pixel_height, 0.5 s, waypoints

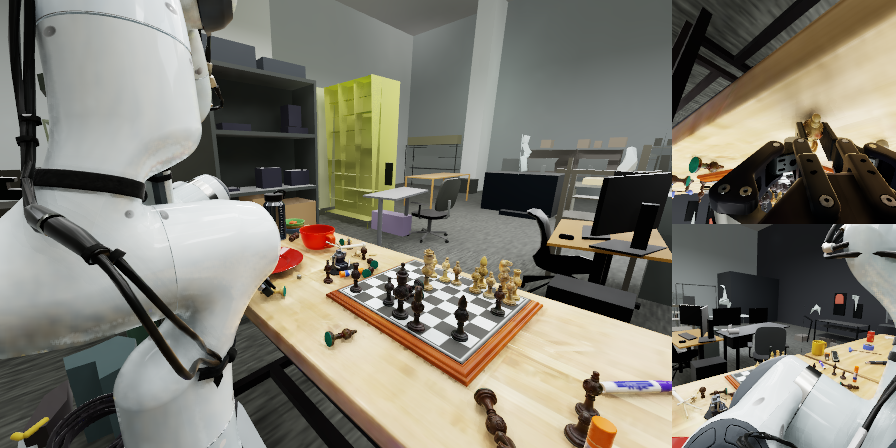R -178 349 662, 65 76 -3, 5 0 100, 21. Camera 370, 0 25 97, 100 0 0

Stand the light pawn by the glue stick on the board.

R271271071491495501479
